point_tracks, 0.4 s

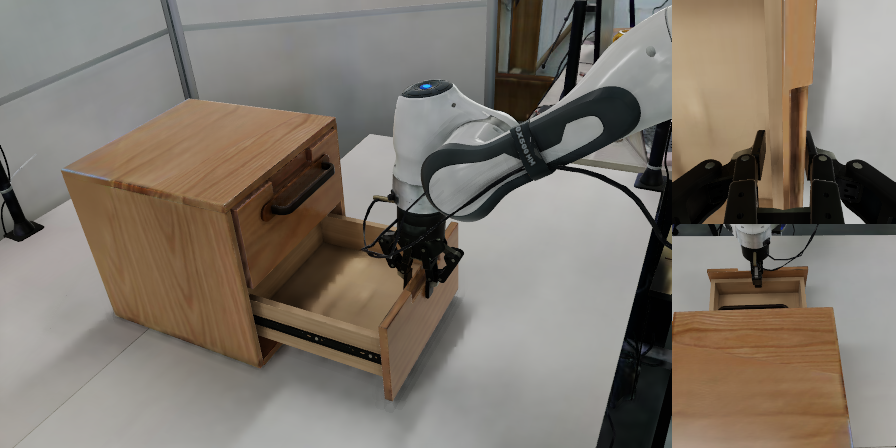R 136 103 1007, 4 83 56, 87 24 -43, 34. Camera 765, -9 -84 -53
0: (420.9, 226.3, 0.940)
1: (403.3, 282.0, 1.018)
2: (433.8, 291.3, 0.995)

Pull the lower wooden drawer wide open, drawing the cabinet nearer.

0: (423.6, 226.1, 0.938)
1: (407.1, 282.6, 1.015)
2: (437.8, 291.4, 0.992)
